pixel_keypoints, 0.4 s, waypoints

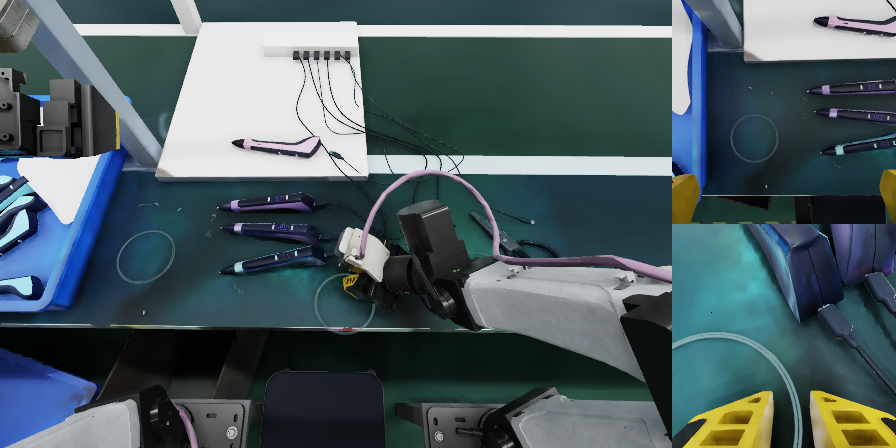R 28 88 571, -68 11 72, 33 -83 45, 19. L -279 -87 326, 1 -2 100, 100 -2 -1, 94. Camera 563, 0 -45 -89

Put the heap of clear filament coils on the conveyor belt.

R575579511517592518523566513
